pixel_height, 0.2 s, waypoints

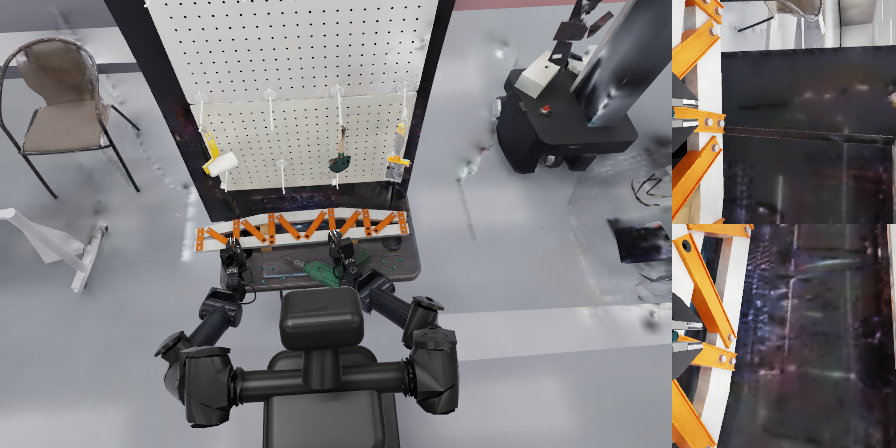R -20 1354 711, -35 22 91, 94 0 35, 9. L -384 1351 681, -21 21 95, 98 0 21, 9. Camera 1452, -1 87 49, 100 1 0

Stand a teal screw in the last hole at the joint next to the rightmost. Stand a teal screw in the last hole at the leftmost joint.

R334235100500501500491 L234242100500500500491
